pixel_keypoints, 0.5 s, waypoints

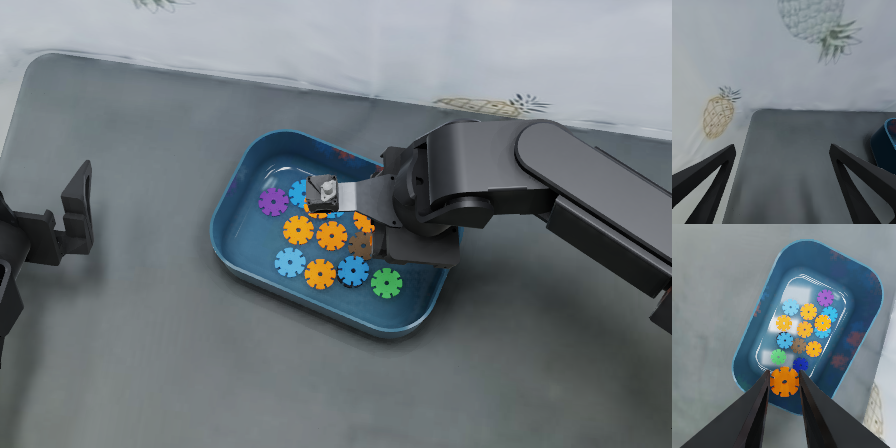R 43 12 963, -34 32 89, -2 -94 33, 30. L -289 -55 991, 16 -75 65, 99 13 -8, 99. Camera 1030, 0 -33 -94

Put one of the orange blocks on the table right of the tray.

R688497485623592488622523487 L155558500260426500144402500
